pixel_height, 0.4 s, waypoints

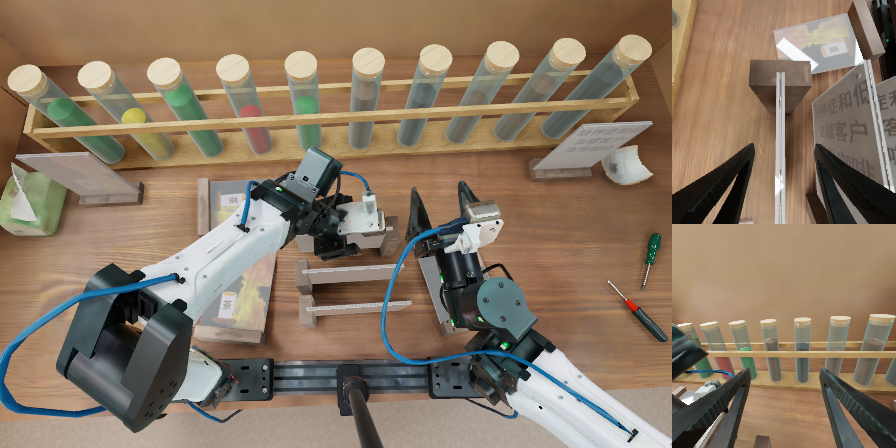R 155 516 214, -17 -4 98, 98 7 18, 71. L 37 678 194, 58 82 0, 5 -3 -100, 60. Camera 786, 0 95 31, 100 0 0

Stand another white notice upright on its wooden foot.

R420209263504486493501 L353235104501499503440
